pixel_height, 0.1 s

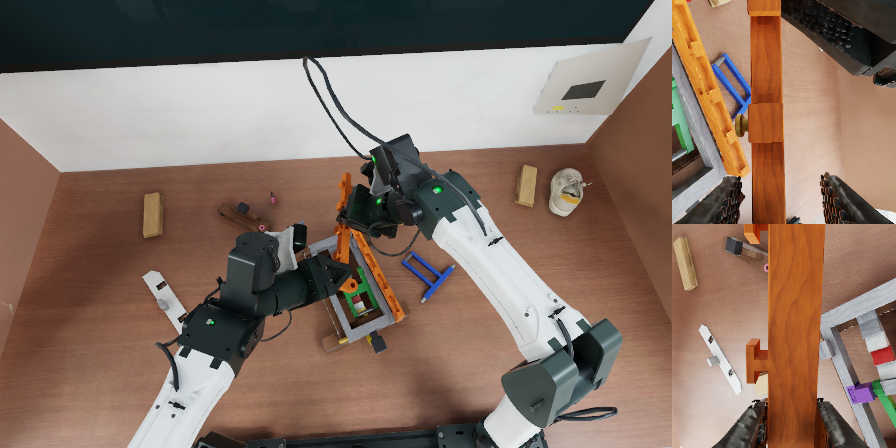R 18 600 340, -56 78 27, 80 59 -7, 19. L -2 590 228, 73 51 45, 59 -81 -3, 39. Camera 865, -1 88 48, 100 1 0

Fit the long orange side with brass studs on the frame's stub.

R348220264500500499481 L340271266498500501501
